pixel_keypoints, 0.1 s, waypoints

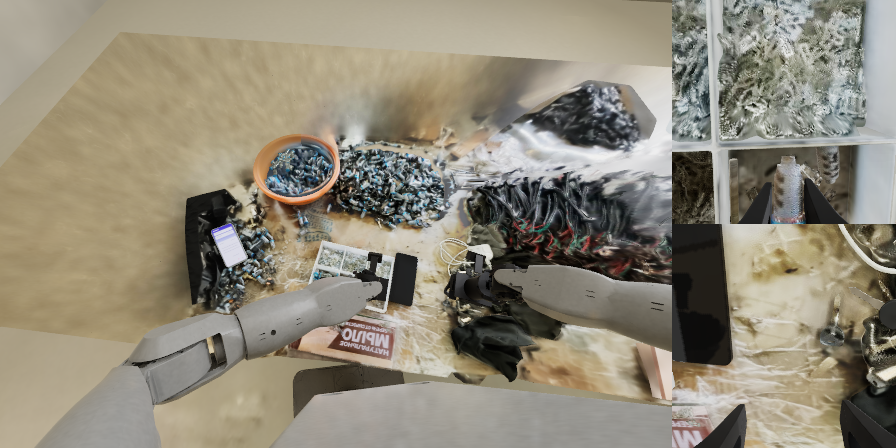R 347 200 797, -14 34 93, 95 30 4, 50. L 119 207 894, 21 24 95, 96 14 -24, 17. Base. Head -6 62. Camera 931, 0 -47 -88

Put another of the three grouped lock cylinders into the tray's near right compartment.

R644595500606596500630607500 L534593505540595507534593502 B500500500
